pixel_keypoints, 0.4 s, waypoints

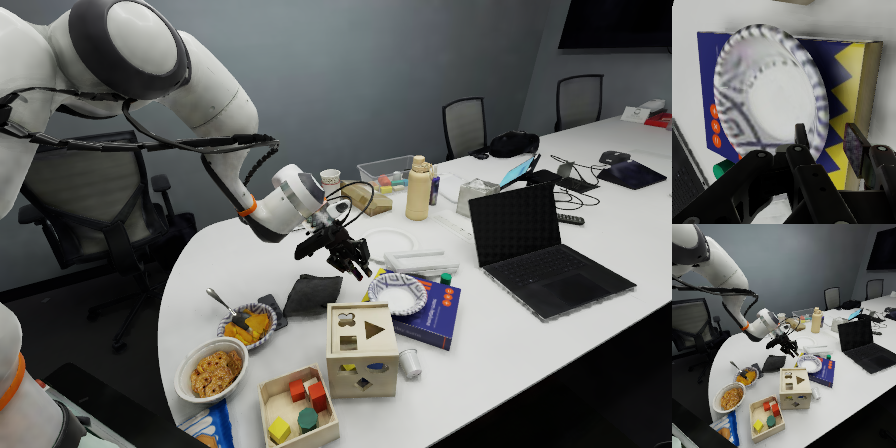R 74 136 804, 60 78 14, -67 40 62, 32. Camera 646, -5 -86 -51

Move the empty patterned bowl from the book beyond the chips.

R509543510542591515530597508
